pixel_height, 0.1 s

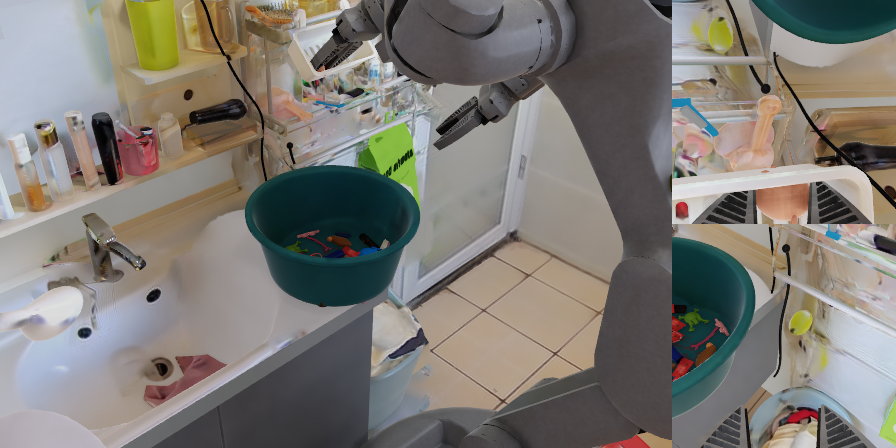R 230 646 1279, -65 73 20, 20 -8 98, 50. L -35 513 1331, -63 72 29, -61 -22 -76, 38. Base. Camera 876, 0 57 82, 100 0 0

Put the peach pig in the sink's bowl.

R442136230500500500499 L320066368501500500492 B500500500
